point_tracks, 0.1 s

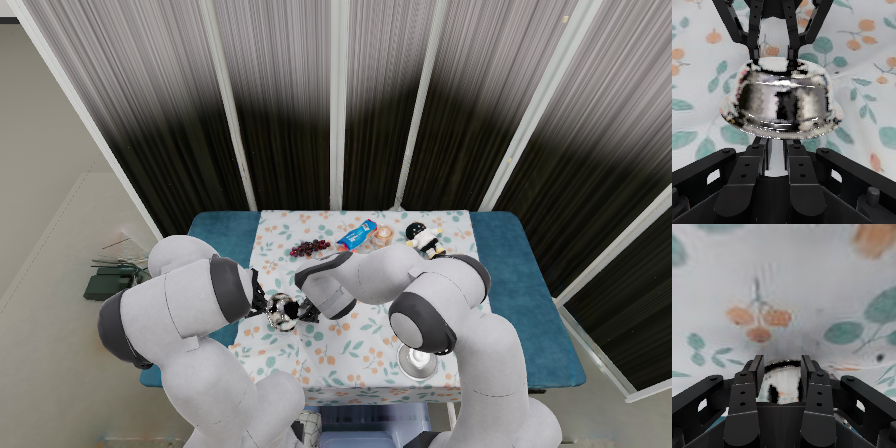R -111 301 1194, -57 51 65, 1 79 -61, 34. L -231 275 1151, 54 52 66, 1 78 -63, 12. Camera 1150, 1 -62 -78
0: (322.9, 298.4, 1.117)
1: (304.2, 304.1, 1.211)
2: (303.4, 318.9, 1.177)
10: (240.2, 292.8, 1.071)
11: (265.6, 311.6, 1.141)
12: (266.8, 302.6, 1.161)

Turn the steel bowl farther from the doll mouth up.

0: (325.1, 298.6, 1.113)
1: (306.0, 304.6, 1.206)
2: (305.4, 319.5, 1.172)
10: (238.5, 292.8, 1.079)
11: (267.2, 310.3, 1.141)
12: (268.2, 301.2, 1.162)
